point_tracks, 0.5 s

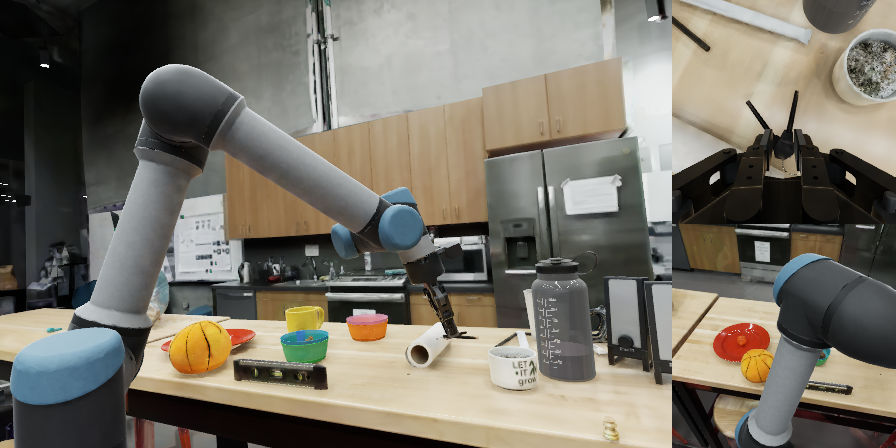R 235 212 805, 39 92 -5, -5 -3 -100, 20. Camera 274, -8 -100 5
0: (426.0, 272.5, 0.811)
1: (447.0, 323.9, 0.825)
2: (451.5, 328.3, 0.785)

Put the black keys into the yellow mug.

0: (400.6, 212.3, 0.852)
1: (415.5, 264.8, 0.855)
2: (416.1, 265.6, 0.835)
